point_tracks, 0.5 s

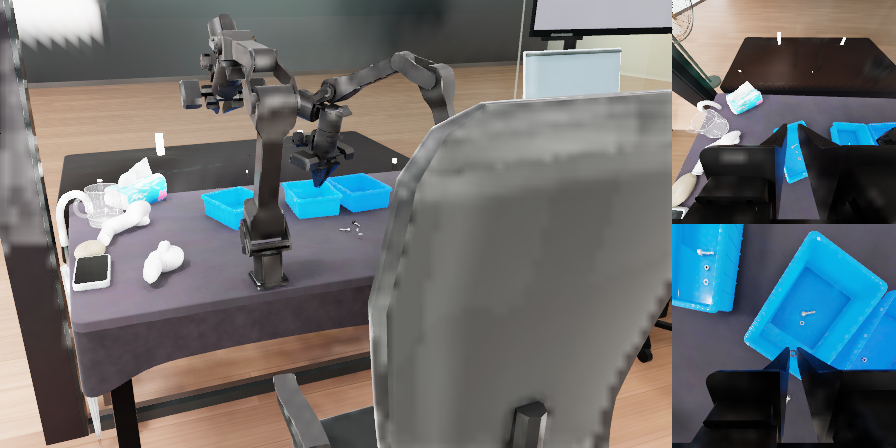R -45 -104 1513, -20 87 45, 61 -25 75, 6. L -266 -263 1381, -29 34 89, 93 -12 35, 12. Camera 521, 0 -94 -35
0: (327.2, 138.2, 1.459)
1: (314.9, 183.7, 1.503)
2: (321.5, 181.7, 1.522)
10: (227.4, 80.7, 1.274)
11: (227.4, 109.3, 1.386)
12: (213.6, 110.1, 1.375)

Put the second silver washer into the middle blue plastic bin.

0: (320.5, 146.7, 1.482)
1: (313.1, 192.8, 1.522)
2: (318.9, 190.8, 1.540)
10: (227.4, 80.6, 1.274)
11: (227.4, 109.2, 1.386)
12: (213.5, 110.0, 1.375)
